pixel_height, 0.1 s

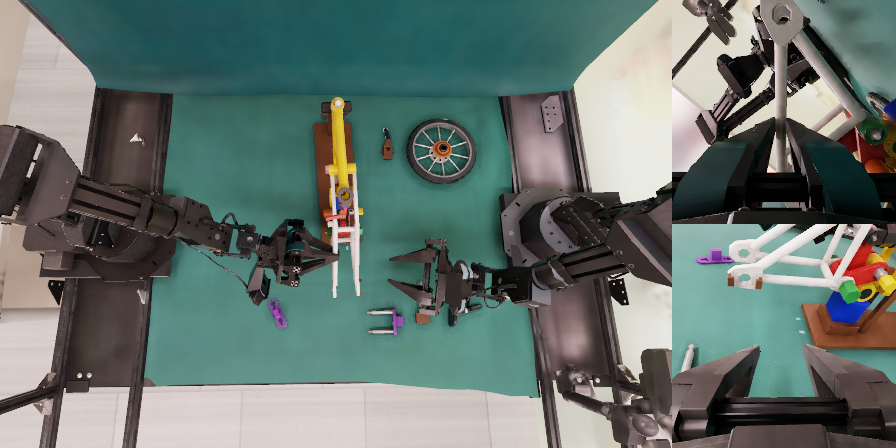R 134 725 65, -93 34 16, 7 -26 96, 38. L 6 644 86, 98 18 -12, -5 71 70, 7. Camera 793, 2 97 22, 100 -2 0

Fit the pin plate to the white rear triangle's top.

R401289065490499492501 L333255149500500500493
